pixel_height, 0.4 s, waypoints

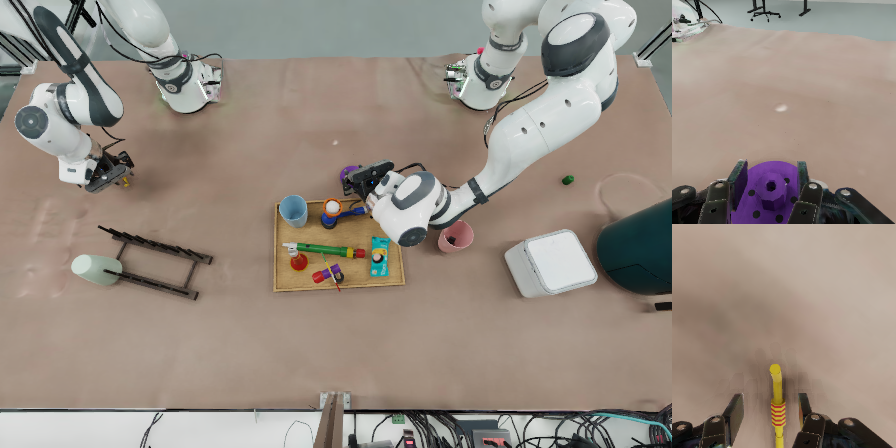R -713 903 497, -11 98 15, -77 1 -63, 46. L 42 883 497, -36 51 78, 91 2 41, 42. Camera 933, -2 94 34, 100 2 0

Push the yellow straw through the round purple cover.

R125181018499501500499 L353174031499501498499
